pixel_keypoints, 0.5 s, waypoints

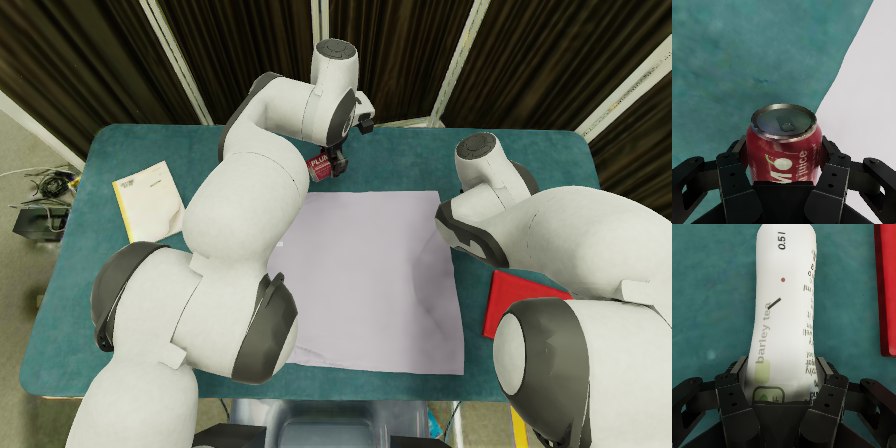R 396 4 905, 45 44 78, -26 90 -36, 58. L -16 -154 907, -5 44 90, 42 82 -38, 57. Camera 868, 1 -38 -93

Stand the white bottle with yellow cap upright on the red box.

R657460468663487464662508479 L502369489505425498499408483
